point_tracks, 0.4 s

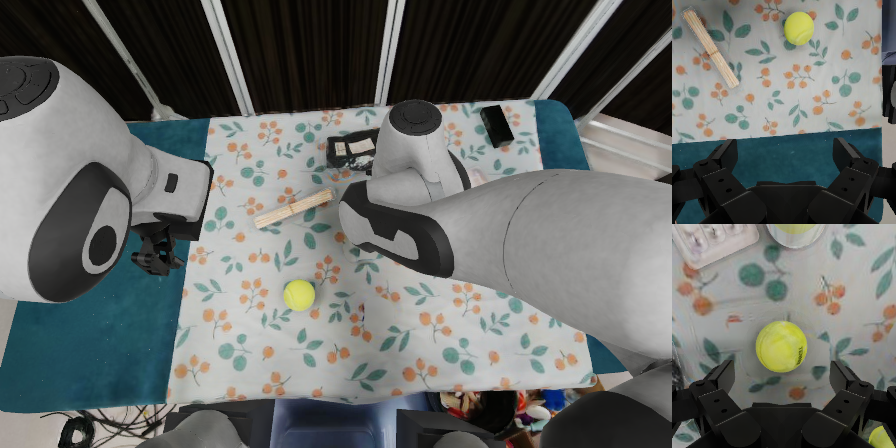R 105 -24 800, 0 36 93, -8 93 -36, 85. L -231 14 566, -1 33 94, -10 94 -33, 85. Camera 851, -1 -36 -93
0: (393.2, 187.3, 0.688)
1: (386.0, 190.6, 0.819)
2: (384.5, 235.8, 0.782)
10: (146.1, 202.4, 0.453)
11: (175.0, 267.0, 0.548)
12: (191.0, 201.1, 0.583)

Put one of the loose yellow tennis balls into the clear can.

0: (390.6, 193.0, 0.713)
1: (384.2, 195.3, 0.844)
2: (382.6, 239.3, 0.807)
